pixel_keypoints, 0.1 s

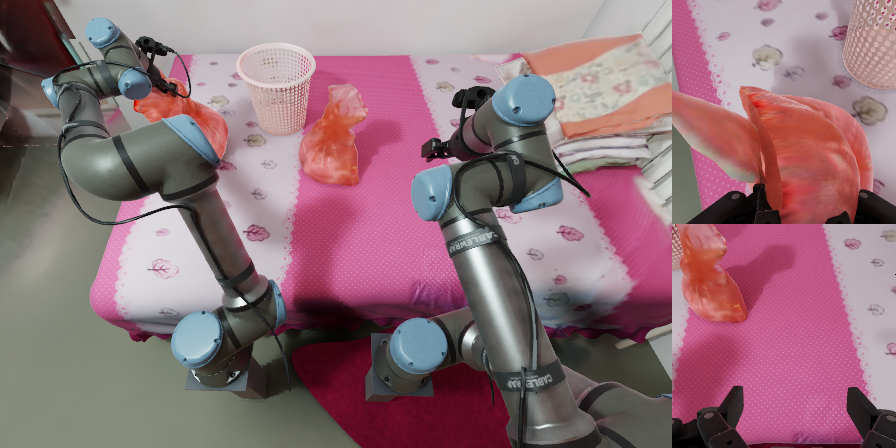R 262 -152 782, -2 7 100, 100 6 2, 88. L -559 -435 1125, 8 11 99, 95 29 -11, 25. Camera 1527, 3 -55 -83

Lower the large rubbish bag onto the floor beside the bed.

L306266434333298442327296440
